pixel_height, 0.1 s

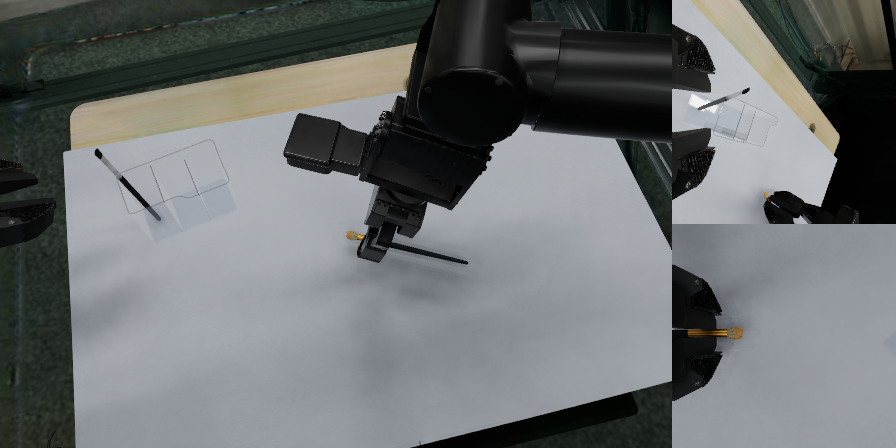R 45 674 281, -17 98 5, 25 0 97, 7. L -323 541 277, 66 55 52, 67 -12 -73, 34. Camera 718, 0 91 41, 100 0 0

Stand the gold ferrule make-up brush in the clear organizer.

R372236045500500500493 L034193176500500500501
